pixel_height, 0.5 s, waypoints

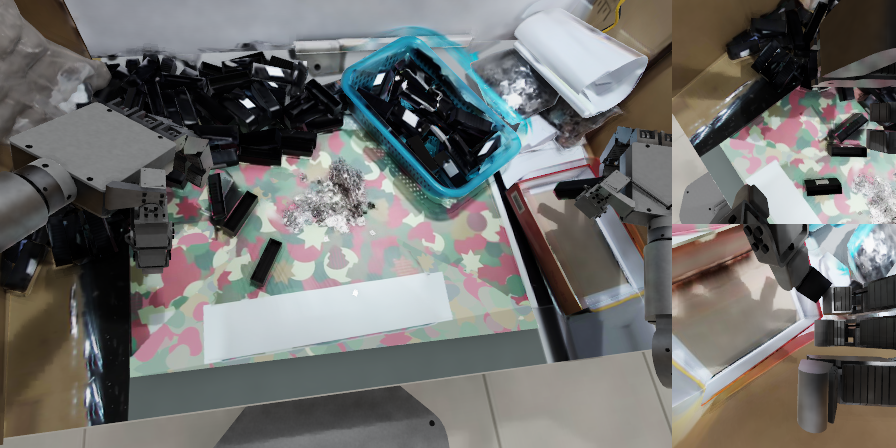R 482 527 288, 7 98 19, -69 19 -70, 20, tips -59 -75 130, -64 -105 128, -36 -110 118, -6 -90 64. L -151 495 192, 4 90 -44, -5 45 89, 121, tips -61 50 146, -92 187 128, -69 212 123, -11 105 33. Camera 655, 12 92 36, 99 -13 0

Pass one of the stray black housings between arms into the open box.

R591195097501500500499t500500500i500500500m500500500r500500500 L158218160500501499503t500500500i501499500m500499500r500500500
